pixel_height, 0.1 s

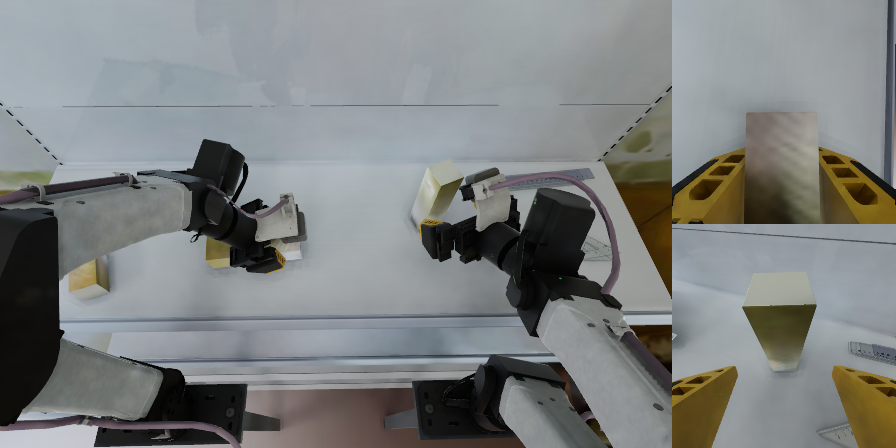R 204 513 315, -34 51 79, 92 0 40, 94. L -98 582 288, 50 86 12, 12 7 -99, 44. Camera 620, 1 87 50, 100 -1 0

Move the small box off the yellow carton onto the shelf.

R455215106500500500500 L280247039500501499495
